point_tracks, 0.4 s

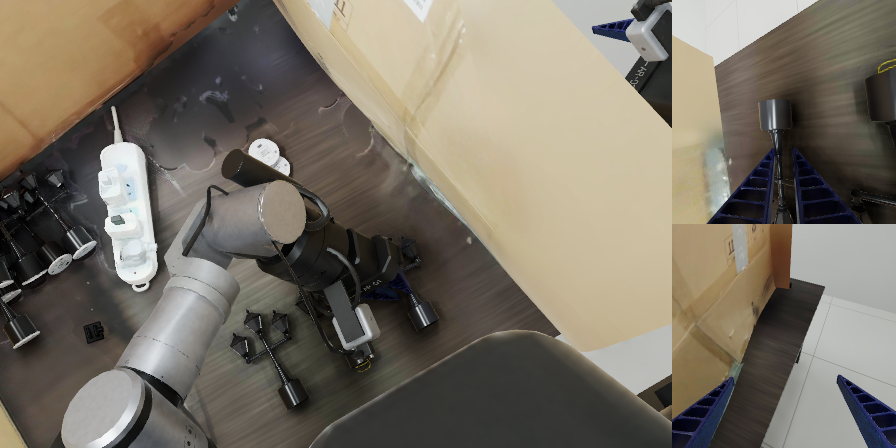R 267 -178 844, -66 -35 66, 59 -79 18, 103. L 85 91 996, 66 38 65, -74 47 48, 19. Camera 1013, 0 -23 -97
0: (678.4, 90.0, 0.765)
1: (545.2, 107.0, 0.834)
2: (604.1, 24.1, 0.855)
10: (341.1, 260.9, 0.918)
11: (389.0, 299.2, 1.005)
12: (412.4, 286.5, 0.986)

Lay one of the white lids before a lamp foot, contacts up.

10: (319.6, 243.6, 0.871)
11: (358.4, 291.3, 0.964)
12: (385.5, 285.1, 0.944)
